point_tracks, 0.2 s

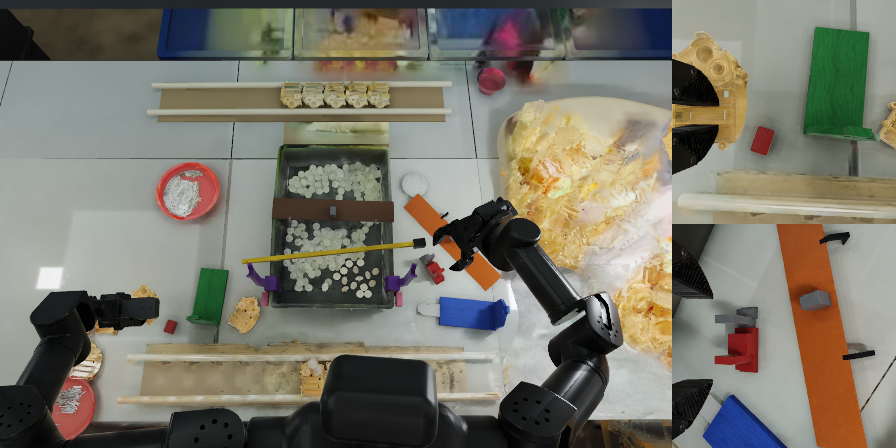R 305 86 1327, -23 45 86, 50 82 -30, 72. L -520 237 1265, 8 22 97, 4 97 -22, 17. Camera 1389, 0 -35 -94
0: (465.1, 236.2, 1.223)
1: (436.0, 241.1, 1.340)
2: (454.5, 268.5, 1.313)
10: (117.4, 311.0, 1.149)
11: (140.8, 319.9, 1.261)
12: (141.5, 306.0, 1.269)

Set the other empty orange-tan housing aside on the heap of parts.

0: (465.0, 236.3, 1.223)
1: (435.9, 241.0, 1.341)
2: (454.6, 268.7, 1.313)
10: (116.0, 300.2, 1.172)
11: (135.9, 310.6, 1.283)
12: (137.0, 303.2, 1.289)
